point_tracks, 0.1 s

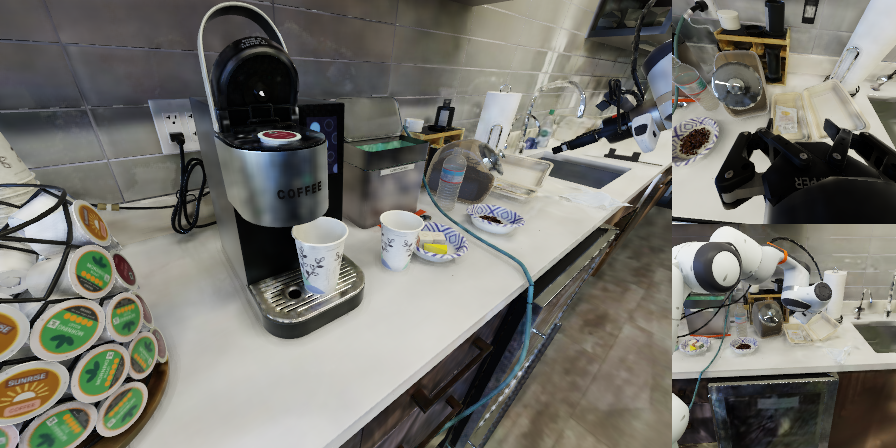R 697 -237 843, -53 18 83, 77 -32 55, 88. Camera 379, 3 -87 -50
0: (609.0, 131.1, 0.743)
1: (551.1, 151.8, 0.813)
2: (561.8, 146.3, 0.873)

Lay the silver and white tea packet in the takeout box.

0: (616.9, 129.0, 0.727)
1: (557.1, 150.1, 0.797)
2: (568.1, 145.7, 0.857)
